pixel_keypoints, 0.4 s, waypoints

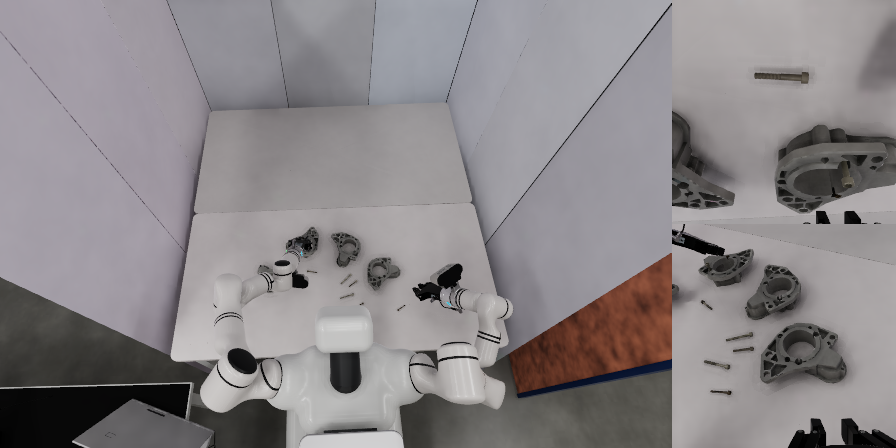R 281 219 1293, -44 0 90, 81 -43 40, 20. L -127 60 1467, 11 -29 95, -99 -11 8, 19. Camera 1386, -1 -48 -88

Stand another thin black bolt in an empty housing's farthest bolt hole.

R589602491566604499577606493 L442559433447542441459545436
